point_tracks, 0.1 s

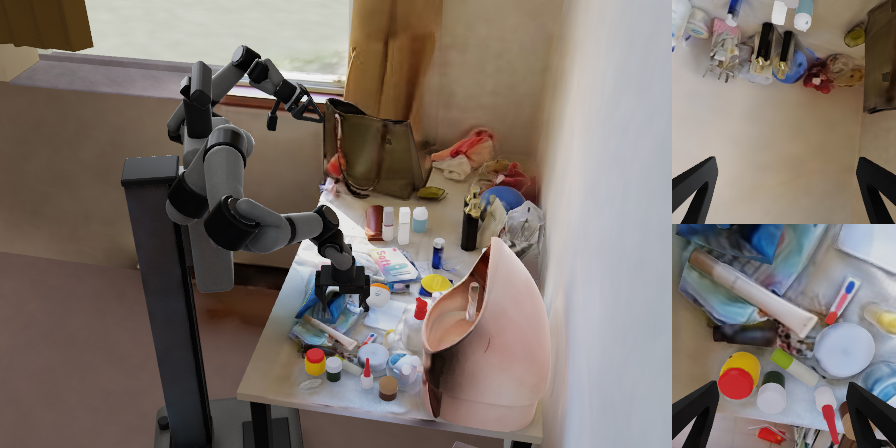R 14 186 1732, -2 77 64, 100 2 0, 81. L -51 -300 1988, 78 50 37, -17 -41 90, 89. Camera 1287, 0 -83 -56
0: (343.1, 265.3, 1.655)
1: (320.7, 302.0, 1.732)
2: (363.1, 302.9, 1.732)
10: (281.7, 89.3, 1.943)
11: (314.6, 108.7, 2.037)
12: (320.3, 119.9, 1.939)

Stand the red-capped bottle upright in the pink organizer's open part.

0: (343.2, 269.5, 1.640)
1: (323.0, 304.8, 1.721)
2: (362.7, 306.7, 1.716)
10: (283.4, 91.2, 1.955)
11: (315.8, 112.6, 2.046)
12: (321.3, 121.6, 1.946)
